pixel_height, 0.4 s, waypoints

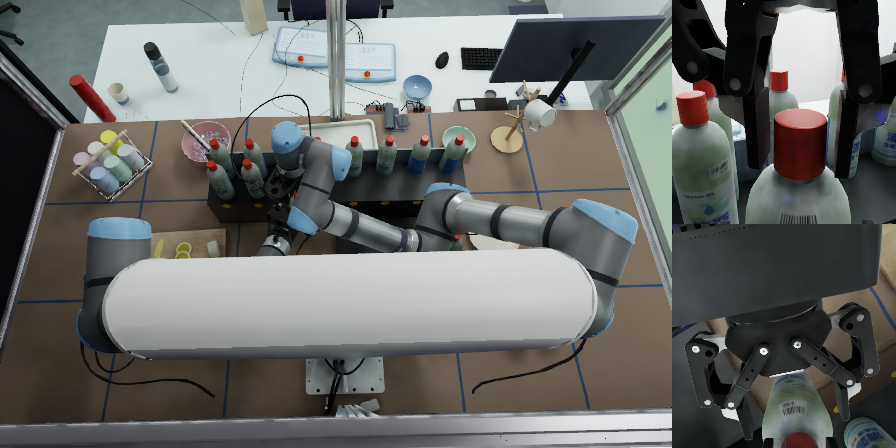R -127 1115 560, 0 100 0, -86 0 50, 38. L -125 1184 566, 31 35 89, 94 0 -33, 87. Camera 1496, -1 92 39, 100 1 0

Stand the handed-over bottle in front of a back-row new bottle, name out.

R298196381500500500462 L301204312500500500460
